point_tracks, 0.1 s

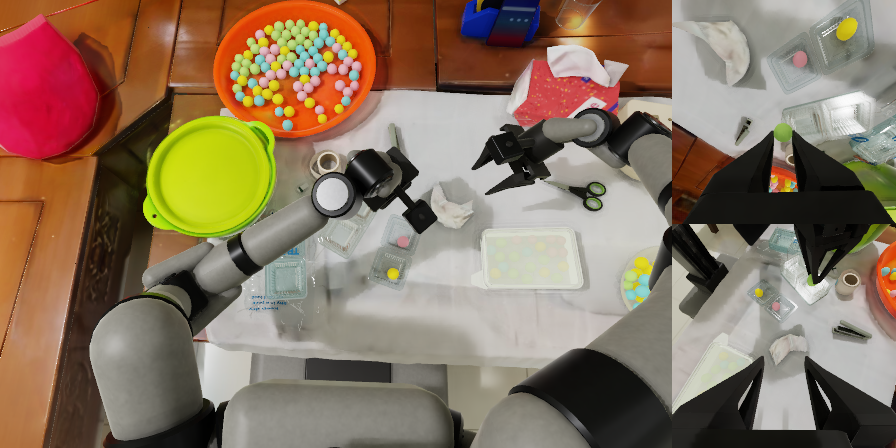R 267 -81 807, -59 46 66, -38 -88 28, 49. L 91 -61 844, 11 17 98, -76 65 -3, 22. Camera 907, -4 -28 -96
0: (544.9, 139.1, 0.727)
1: (494.1, 195.3, 0.797)
2: (475.9, 162.2, 0.817)
10: (384.3, 173.4, 0.726)
11: (376.3, 198.7, 0.843)
12: (393.4, 184.0, 0.844)

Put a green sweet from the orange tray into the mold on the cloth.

0: (544.9, 139.2, 0.728)
1: (494.4, 195.6, 0.797)
2: (475.9, 162.0, 0.817)
10: (403.4, 189.9, 0.733)
11: (390.0, 215.8, 0.848)
12: (406.5, 204.6, 0.851)
